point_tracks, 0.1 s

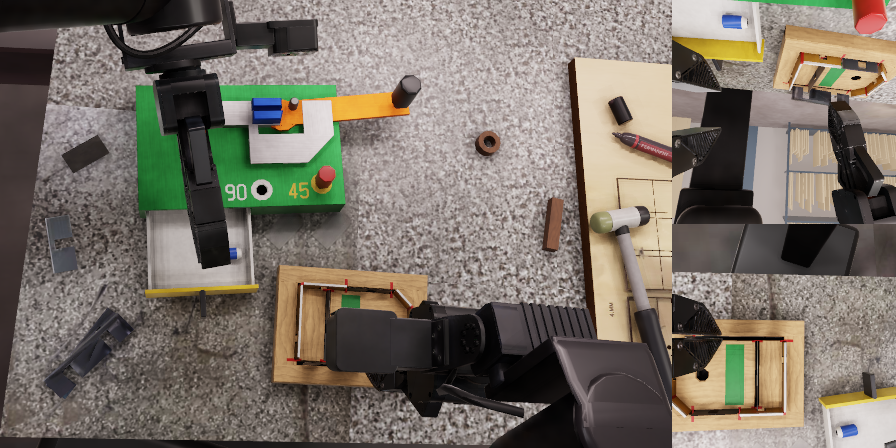R 43 140 823, -37 22 90, 3 -97 25, 1. L -115 25 771, 14 98 14, 24 10 -97, 33. Camera 866, 18 -23 -96
0: (438.9, 356.8, 0.715)
1: (379.7, 376.4, 0.820)
2: (380.2, 354.5, 0.826)
10: (190.8, 122.1, 0.754)
11: (215.0, 255.4, 0.745)
12: (209.5, 247.7, 0.797)

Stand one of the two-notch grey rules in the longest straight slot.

0: (437.5, 354.8, 0.715)
1: (378.3, 374.0, 0.821)
2: (378.8, 353.6, 0.826)
10: (190.9, 122.1, 0.754)
11: (215.1, 255.5, 0.745)
12: (209.6, 247.6, 0.797)
